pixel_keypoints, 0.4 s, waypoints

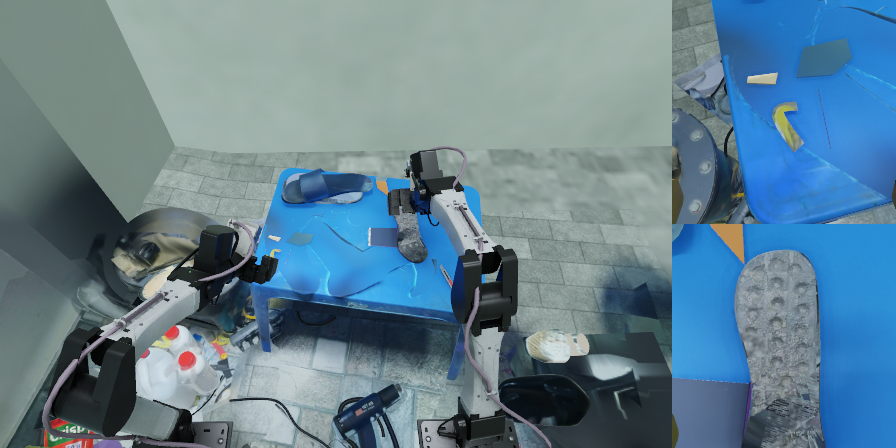R 210 -52 1070, -1 6 100, 100 -6 1, 94. L -205 76 987, 29 -17 94, 93 30 -23, 94. Camera 974, -2 -57 -82

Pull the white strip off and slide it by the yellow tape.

R587463502556474502598470502 L392565500439557499397534501
